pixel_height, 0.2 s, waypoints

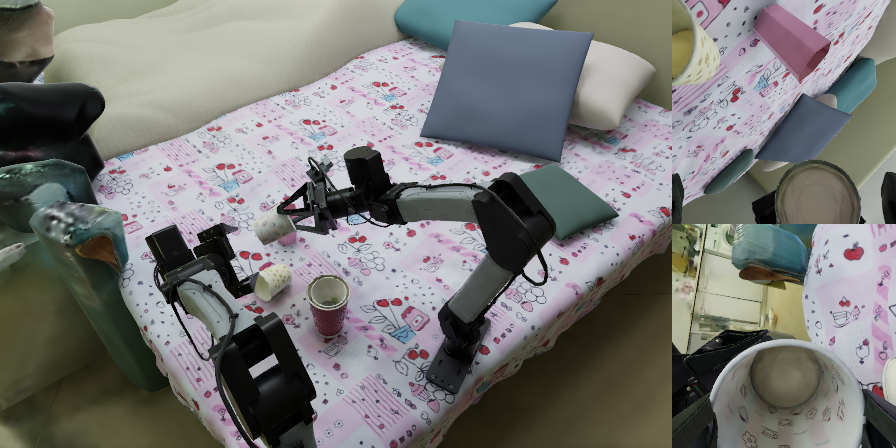R -95 696 713, -96 25 -6, 22 92 33, 71. L -189 740 650, 40 46 80, -41 -69 60, 98. Camera 901, 0 71 70, 100 0 0

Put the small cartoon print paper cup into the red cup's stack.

R287205245538501474499 L243253157470480502501
